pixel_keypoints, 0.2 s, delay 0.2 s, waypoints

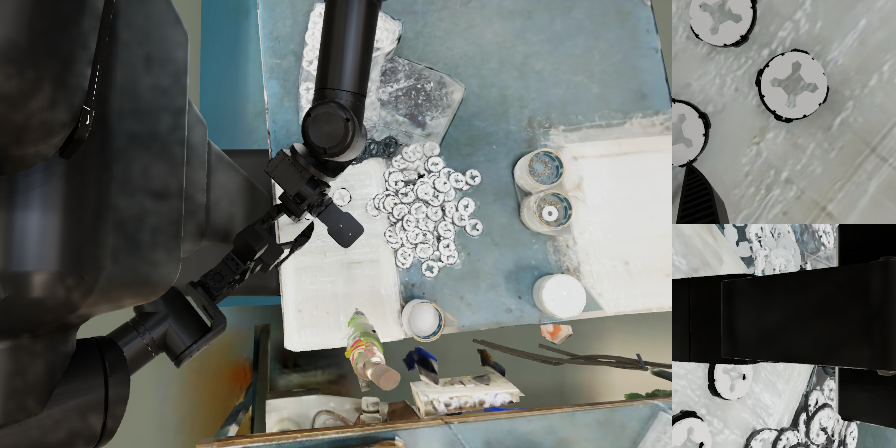R -77 -16 807, 60 -57 56, 71 70 -6, 52. L -56 -44 792, 0 9 100, -71 70 -6, 52. Camera 837, 0 -9 -100

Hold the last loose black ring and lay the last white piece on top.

R411558473441486474466525473 L478448442470481452493446451
